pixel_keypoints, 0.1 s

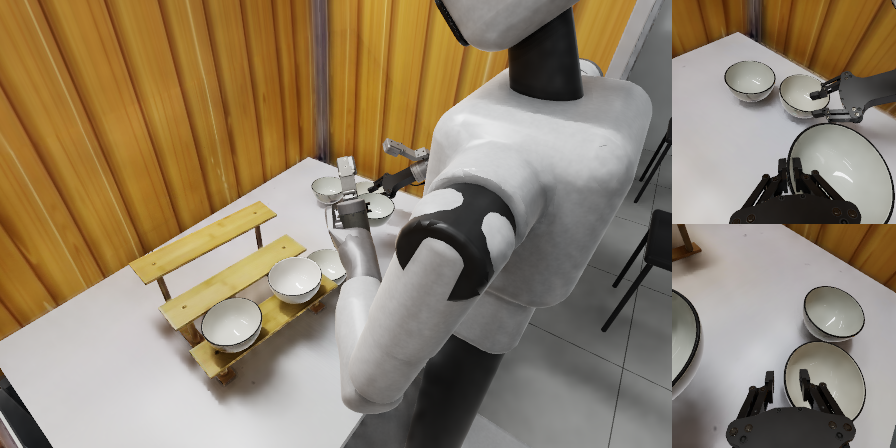R 110 -91 1152, -82 40 41, -4 -75 66, 30. L 48 -44 1024, 5 -15 99, 98 -18 -8, 7. Camera 734, 0 -78 -62

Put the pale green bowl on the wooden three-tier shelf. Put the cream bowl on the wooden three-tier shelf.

R569435513535472509533452514 L517484500521474500514477500
